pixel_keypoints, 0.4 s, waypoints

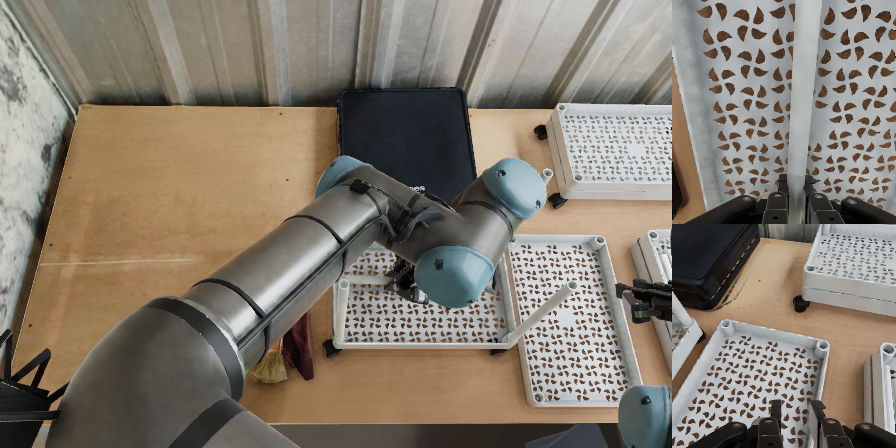R 457 101 830, -20 -11 97, 96 -21 17, 26. L 93 94 879, -39 45 80, -1 87 -49, 13. Camera 878, 2 -46 -89

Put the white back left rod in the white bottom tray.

R855621505775582494797567496 L594545505557609501556570509
